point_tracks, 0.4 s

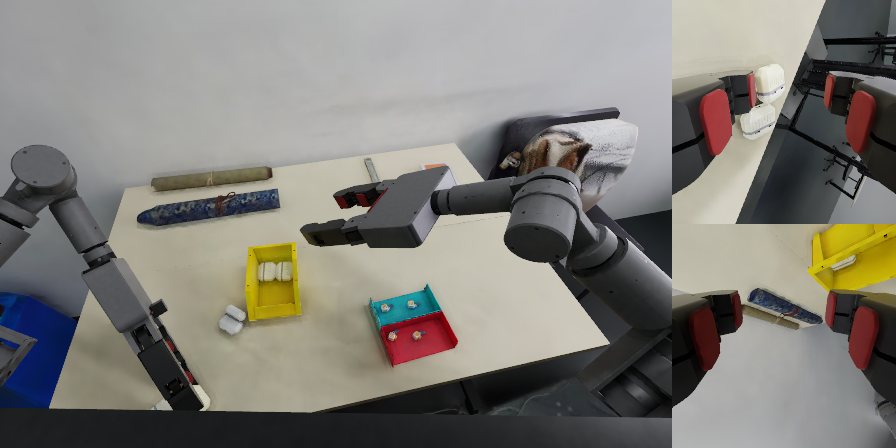R -22 -19 744, -67 6 74, -56 62 -55, 106. L -284 323 612, 45 88 14, 42 -7 -90, 99. Base. Camera 1455, -1 -67 -74
0: (364.3, 211.2, 0.655)
1: (341.3, 200.0, 0.779)
2: (310.2, 233.0, 0.710)
10: (154.4, 341.0, 0.595)
11: (188.0, 406.8, 0.558)
12: (187.6, 381.5, 0.666)
base: (0.000, 0.000, 0.000)

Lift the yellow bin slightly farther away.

0: (364.2, 211.3, 0.655)
1: (341.4, 200.0, 0.779)
2: (310.2, 233.1, 0.710)
10: (148.3, 329.7, 0.599)
11: (182.0, 394.6, 0.561)
12: (181.5, 370.4, 0.674)
